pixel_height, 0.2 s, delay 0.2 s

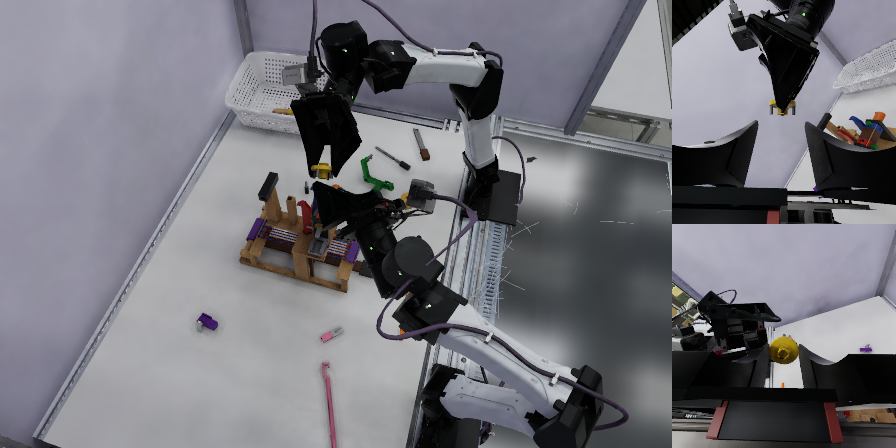R -26 627 554, -31 8 -95, -87 38 32, 40. L -9 642 514, -36 -27 89, 49 76 42, 66. Camera 1074, -1 82 57, 100 1 0

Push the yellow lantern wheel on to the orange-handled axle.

R323166447500500500460 L330183436499501500501
